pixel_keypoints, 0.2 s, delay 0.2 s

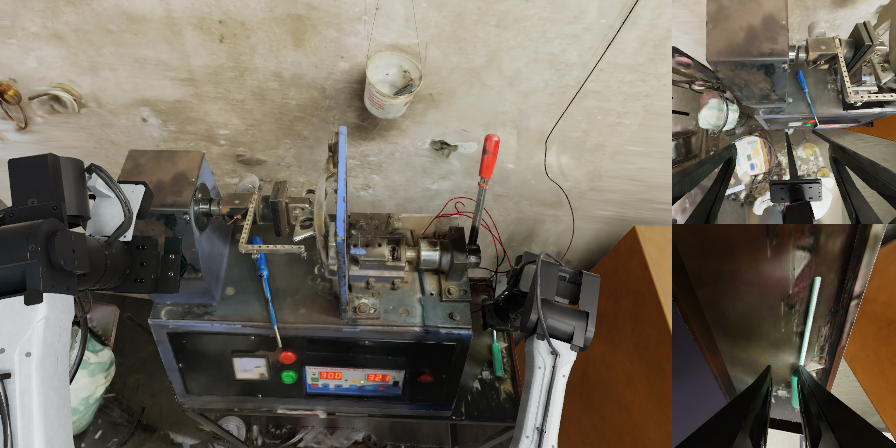R 385 254 1170, -13 55 82, 99 11 8, 29. L -256 53 627, 6 9 99, 100 3 -6, 98. Camera 861, -3 -53 -85

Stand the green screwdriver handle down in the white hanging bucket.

R681615516652642516667646514 L258557500
